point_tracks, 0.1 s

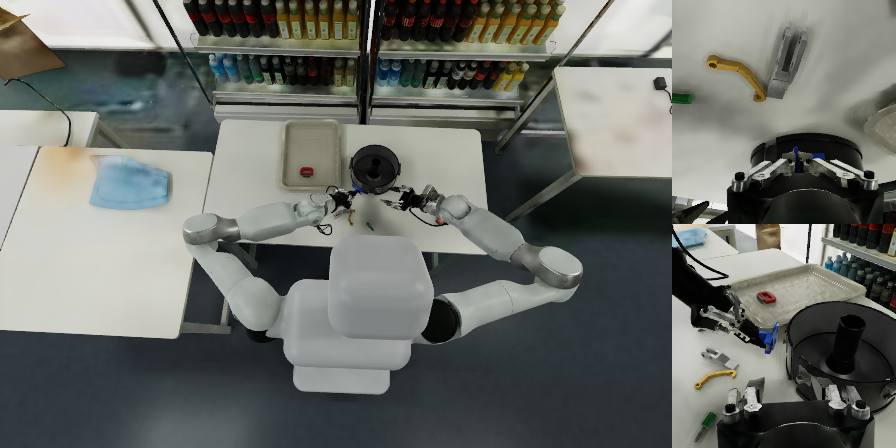R 197 -116 1307, -69 -22 69, 53 -81 26, 56. L 80 -127 1363, 56 -29 78, -69 -67 25, 5. Camera 1303, -1 -32 -95
0: (411.4, 200.1, 1.225)
1: (381.1, 202.4, 1.297)
2: (390.4, 187.3, 1.317)
10: (339.4, 200.0, 1.270)
11: (353.3, 191.2, 1.366)
12: (357.6, 195.1, 1.360)

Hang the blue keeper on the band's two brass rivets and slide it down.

0: (411.4, 200.1, 1.225)
1: (381.0, 202.4, 1.297)
2: (390.4, 187.3, 1.317)
10: (340.8, 198.1, 1.270)
11: (355.0, 189.6, 1.366)
12: (358.4, 192.7, 1.361)
